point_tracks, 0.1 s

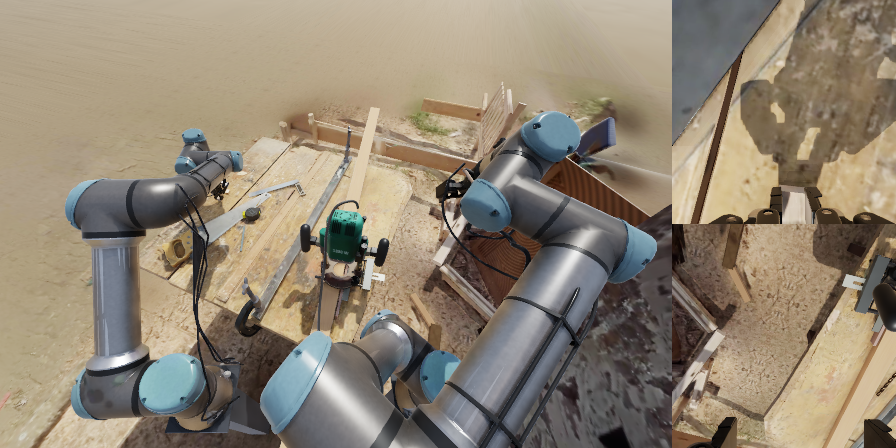R 312 -63 709, -3 22 98, -100 -1 -3, 87. L -531 -125 1250, -2 64 77, -99 -12 7, 19. Camera 923, 2 -64 -77
0: (482.9, 182.3, 0.592)
1: (477.8, 199.7, 0.711)
2: (436.7, 199.2, 0.708)
10: (210.3, 175.9, 1.158)
11: (214.8, 196.0, 1.251)
12: (223.1, 197.0, 1.249)

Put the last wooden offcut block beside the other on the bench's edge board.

0: (482.9, 182.3, 0.592)
1: (477.9, 199.7, 0.711)
2: (436.6, 199.2, 0.708)
10: (211.3, 178.3, 1.168)
11: (217.7, 198.3, 1.261)
12: (221.9, 198.8, 1.259)
